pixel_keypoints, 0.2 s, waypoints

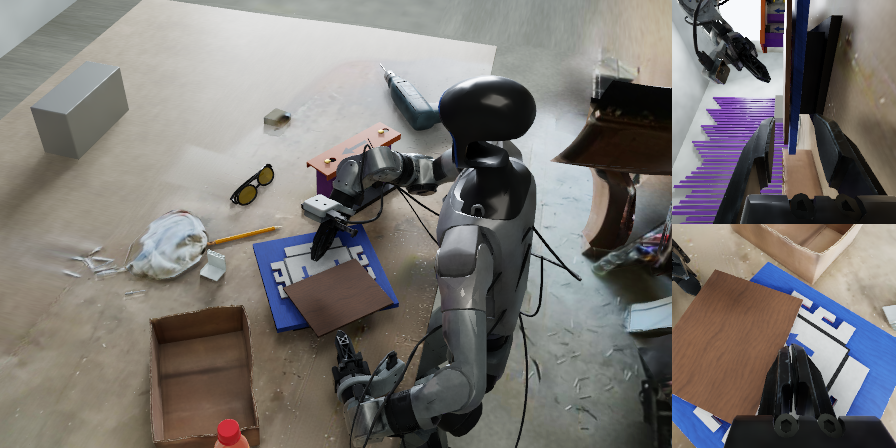R -38 60 1351, -43 90 4, -80 -40 46, 0. L 9 208 1251, -21 -64 74, 1 76 65, 31. Camera 1047, 0 -75 -66

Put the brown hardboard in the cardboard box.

R507462501484552500476545500 L543741514515675507515650510
